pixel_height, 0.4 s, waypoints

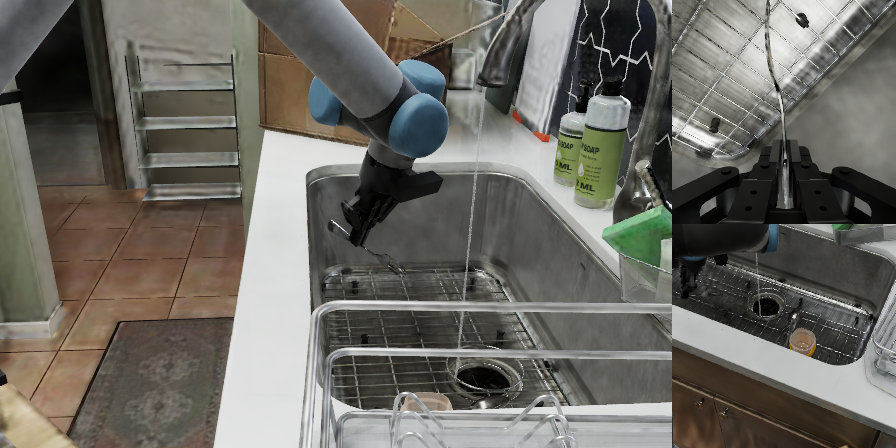R 40 455 994, -29 94 19, -72 -8 -69, 4. Camera 648, 0 40 92, 100 0 0

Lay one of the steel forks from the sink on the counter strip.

R315156323528536504496
